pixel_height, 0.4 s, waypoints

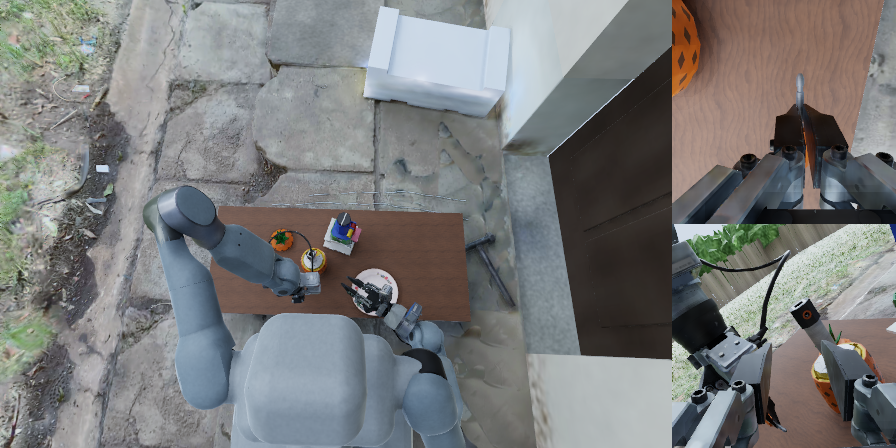R 31 1176 190, -81 5 58, 53 48 70, 34. L -121 1309 168, 9 99 -3, 7 -4 -100, 4. Camera 1529, 0 95 31, 100 0 0

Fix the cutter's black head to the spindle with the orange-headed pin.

R333286369511497469500 L303290253491466475496
